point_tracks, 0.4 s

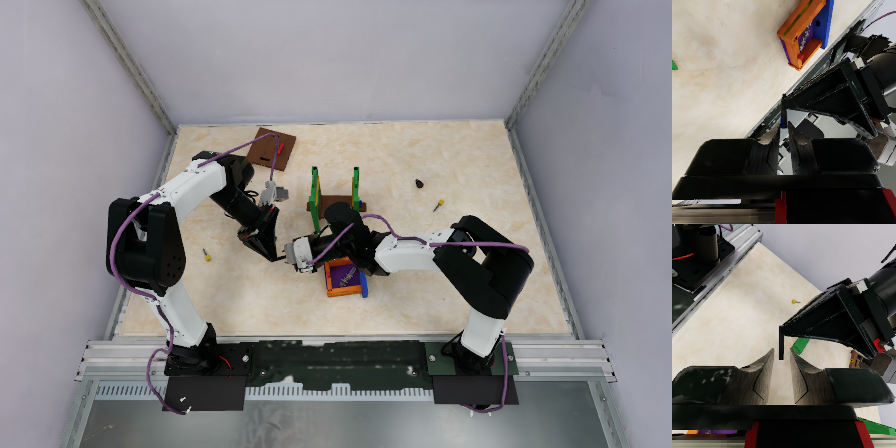R -118 78 818, -94 23 24, -23 -97 1, 24. L -152 70 808, 63 65 43, 67 -17 -72, 11. Camera 862, -3 -48 -88
0: (334.1, 245.8, 0.790)
1: (289.2, 265.3, 0.818)
2: (285.0, 247.7, 0.818)
10: (234.0, 220.8, 0.756)
11: (275.8, 252.9, 0.797)
12: (268.8, 254.2, 0.819)

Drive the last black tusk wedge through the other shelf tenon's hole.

0: (334.0, 245.7, 0.789)
1: (287.9, 260.3, 0.818)
2: (286.0, 252.2, 0.818)
10: (234.0, 220.8, 0.756)
11: (274.7, 253.1, 0.800)
12: (270.2, 254.0, 0.815)
